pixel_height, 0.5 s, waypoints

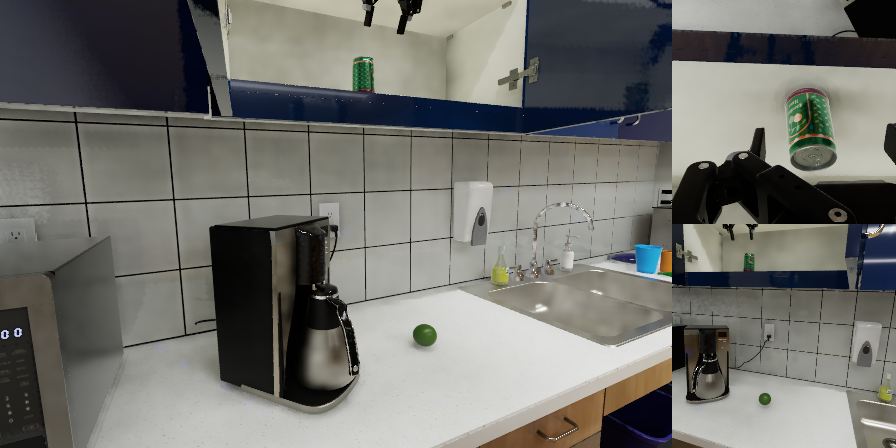R 114 -328 772, -20 90 38, -88 0 -47, 87. Camera 443, 0 13 99, 100 2 0

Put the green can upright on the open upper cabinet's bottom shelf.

R383032770500499501501
